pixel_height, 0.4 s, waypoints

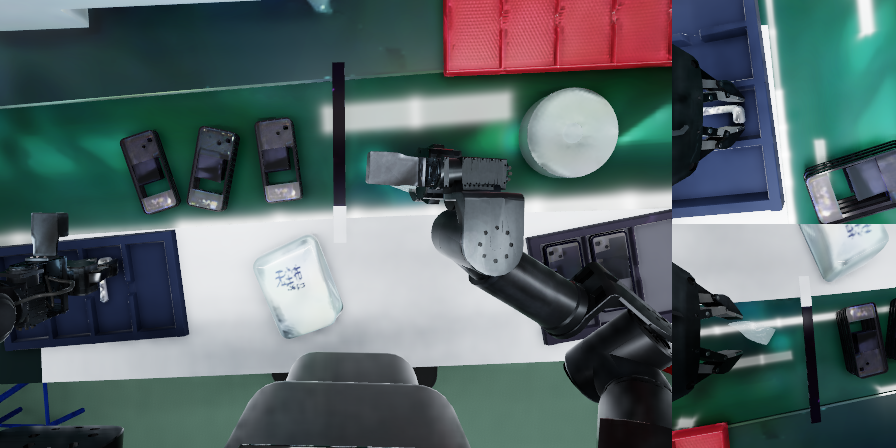R 114 784 19, -17 99 1, 7 0 100, 50. L -529 842 -166, 0 100 4, 100 0 -4, 40. Camera 861, -5 99 -9, 100 5 0

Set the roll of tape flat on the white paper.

R451166079501504500506 L103266019500500499502
